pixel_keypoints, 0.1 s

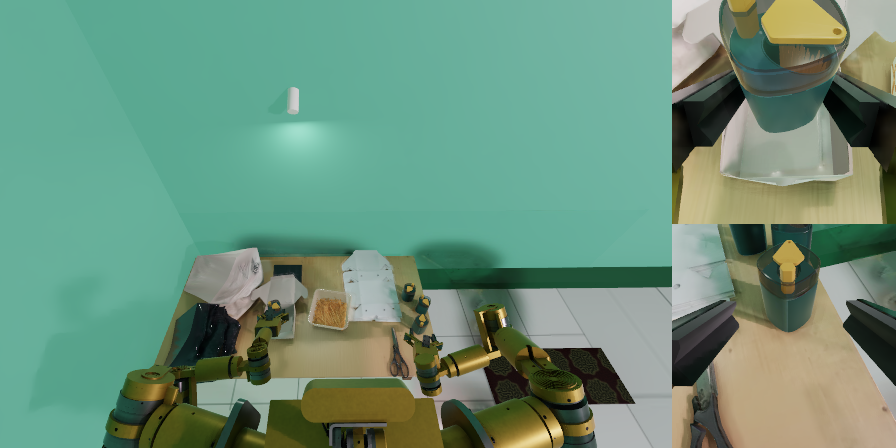R 368 468 1274, 20 -9 98, 96 20 -18, 79. L -264 386 1296, -5 -2 100, 100 -5 5, 58. Camera 1333, 0 -69 -72

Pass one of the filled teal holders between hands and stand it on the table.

R587682500571657501598666499 L436647503444632502435632504
